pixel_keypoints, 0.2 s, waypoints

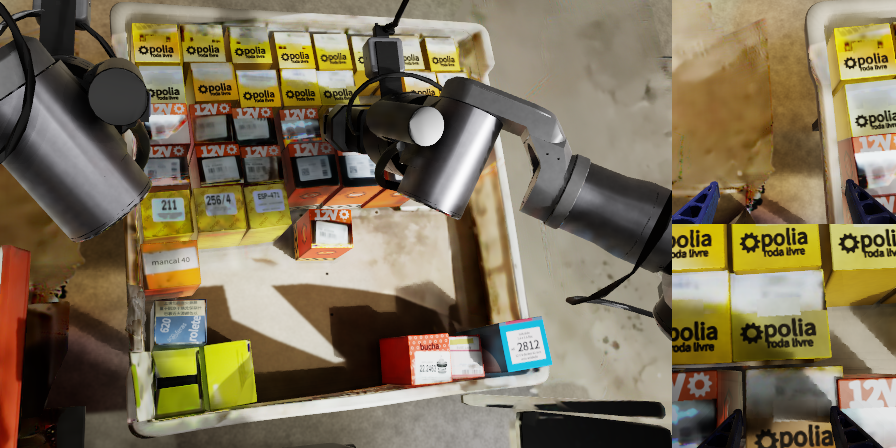R 18 -136 856, -34 -29 89, 94 -8 33, 48. L -265 -138 661, -29 -34 89, 95 0 31, 70. Camera 845, 31 -24 -92

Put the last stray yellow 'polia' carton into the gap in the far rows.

R550372499491351500535349498 L236332500289304499200296501
